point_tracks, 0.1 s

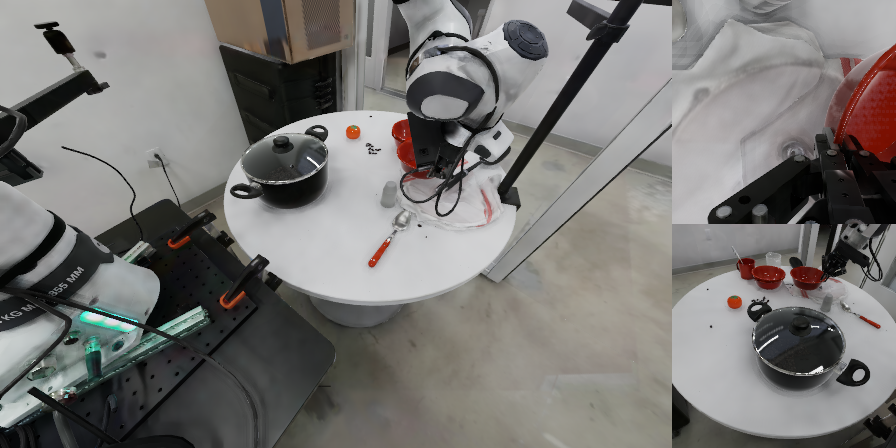R 260 -139 623, 2 31 95, -4 -95 31, 5. Camera 472, -4 -65 -76
0: (451.6, 144.6, 0.509)
1: (432.2, 176.9, 0.619)
2: (430.7, 168.9, 0.627)

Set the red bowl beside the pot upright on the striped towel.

0: (446.8, 155.4, 0.527)
1: (429.3, 184.6, 0.637)
2: (428.0, 178.3, 0.644)
